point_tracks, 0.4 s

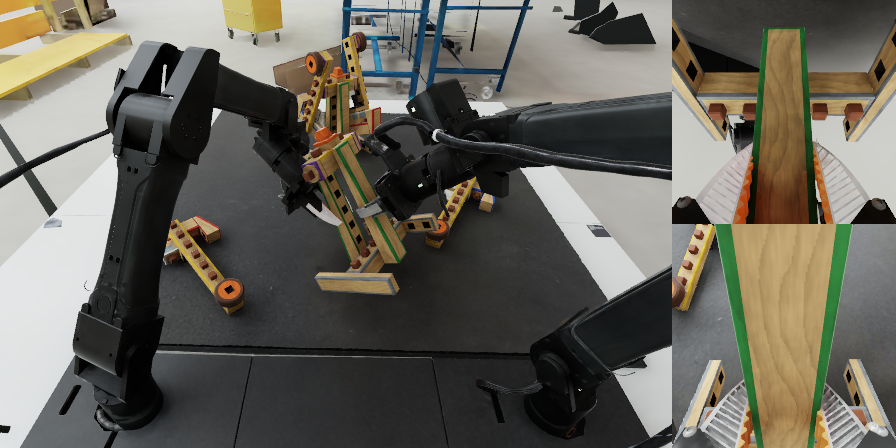R 58 -32 607, -59 30 75, 54 -54 65, 31. L 4 -21 661, 72 69 -2, 54 -54 65, 31. Camera 557, 1 -77 -64
0: (427.0, 176.3, 0.517)
1: (363.4, 212.9, 0.590)
2: (378.1, 197.3, 0.623)
10: (290.9, 167.0, 0.663)
11: (345.5, 205.3, 0.677)
12: (330.5, 219.9, 0.644)

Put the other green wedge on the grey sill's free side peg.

0: (427.0, 176.0, 0.517)
1: (365.1, 210.5, 0.593)
2: (376.3, 198.7, 0.619)
10: (293.8, 165.3, 0.655)
11: (348.8, 204.1, 0.662)
12: (337.4, 215.4, 0.636)
